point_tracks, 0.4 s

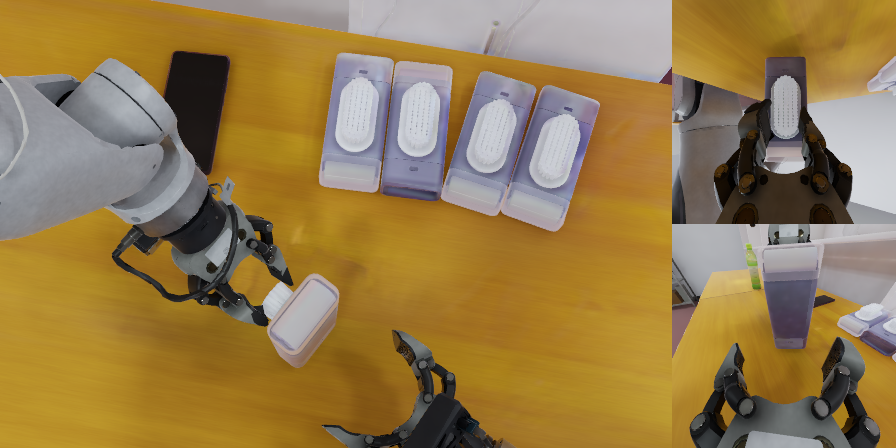R 22 156 768, -80 -57 19, 60 -76 26, 111. L -69 71 766, 49 60 64, 62 -75 23, 35. Camera 882, 0 -33 -95
0: (455.2, 449.1, 0.745)
1: (319.0, 429.5, 0.751)
2: (394.6, 325.3, 0.785)
10: (198.1, 223.7, 0.689)
11: (286.0, 273.3, 0.772)
12: (251.7, 314.7, 0.759)

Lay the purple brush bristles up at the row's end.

0: (476.9, 423.4, 0.739)
1: (348.7, 378.4, 0.765)
2: (431.5, 300.9, 0.799)
10: (209.3, 192.1, 0.671)
11: (274.9, 248.9, 0.766)
12: (260.6, 262.4, 0.764)
